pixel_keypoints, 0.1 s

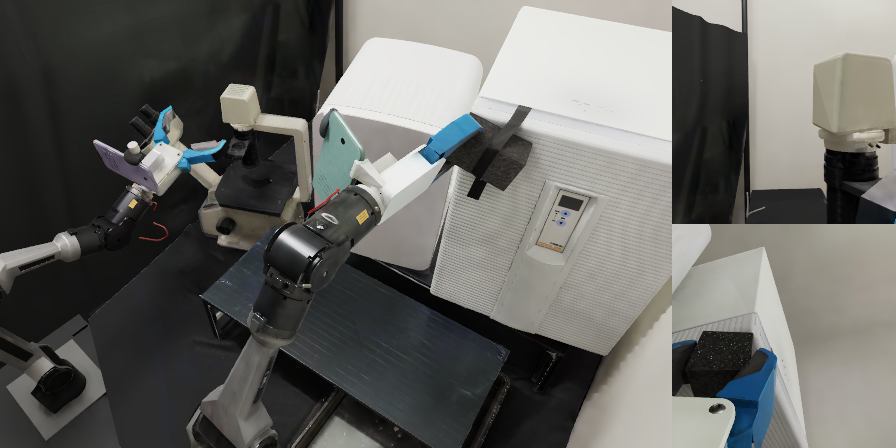R 174 -116 693, 67 -57 48, 16 -52 -84, 55. L -297 -226 1118, 55 -80 25, 81 43 -39, 135. Camera 1034, 0 -68 -73

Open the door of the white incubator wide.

R571450488615405488634354493 L334411500
